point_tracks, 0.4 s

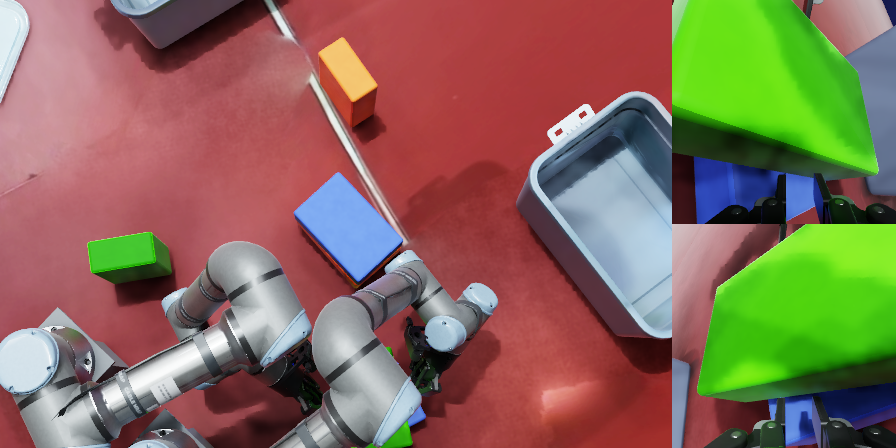R 172 380 2259, -44 72 53, -17 -65 74, 24. L -18 419 2251, 68 57 46, 14 52 -84, 24. Camera 2411, 0 -17 -99
0: (437.4, 356.4, 2.195)
1: (413.7, 398.2, 2.243)
2: (409.3, 383.4, 2.275)
10: (291.3, 382.1, 2.195)
11: (329.5, 414.9, 2.232)
12: (326.9, 401.8, 2.270)

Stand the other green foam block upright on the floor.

0: (430.0, 359.7, 2.203)
1: (406.4, 401.3, 2.251)
2: (402.2, 386.5, 2.283)
10: (299.1, 382.3, 2.204)
11: (337.2, 414.9, 2.241)
12: (334.4, 401.8, 2.279)
